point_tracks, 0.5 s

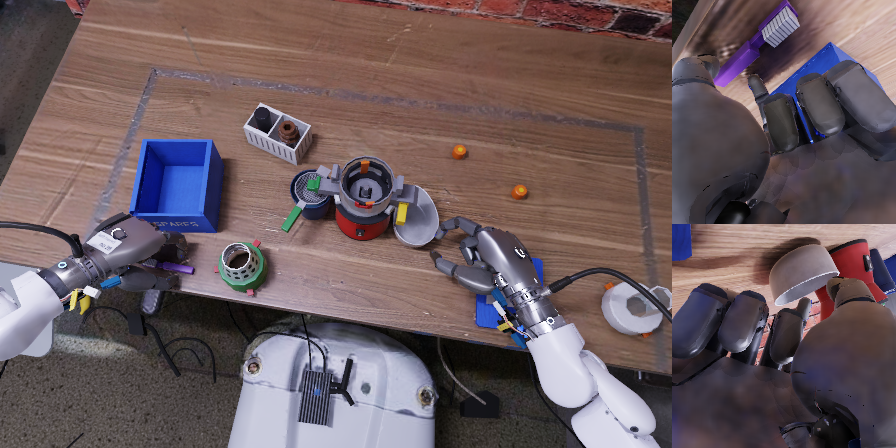R 173 36 787, -73 -7 68, -32 91 -25, 22, tips -49 -147 229, -46 -175 230, -20 -138 138, 3 -141 131, 16 -149 122. L -287 78 824, 17 38 91, 17 -92 36, 31, tips -71 150 212, -69 190 213, -36 150 119, -14 155 117, 2 161 108. Camera 810, 0 -36 -93
0: (505.3, 252.7, 0.706)
1: (439.9, 233.7, 0.792)
2: (433.5, 256.5, 0.782)
3: (-0.049, -0.147, 0.229)
4: (-0.046, -0.175, 0.230)
5: (-0.020, -0.138, 0.138)
6: (0.003, -0.141, 0.131)
7: (0.016, -0.149, 0.122)
10: (139.7, 244.3, 0.715)
11: (181.1, 253.7, 0.833)
12: (172.7, 280.9, 0.815)
13: (-0.071, 0.150, 0.212)
14: (-0.069, 0.190, 0.213)
15: (-0.036, 0.150, 0.119)
16: (-0.014, 0.155, 0.117)
17: (0.002, 0.161, 0.108)

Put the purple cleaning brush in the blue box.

0: (505.3, 252.8, 0.706)
1: (440.1, 233.0, 0.793)
2: (433.3, 257.2, 0.781)
10: (141.3, 244.9, 0.720)
11: (179.7, 262.2, 0.833)
12: (176.5, 272.7, 0.826)
13: (-0.065, 0.161, 0.208)
14: (-0.064, 0.179, 0.210)
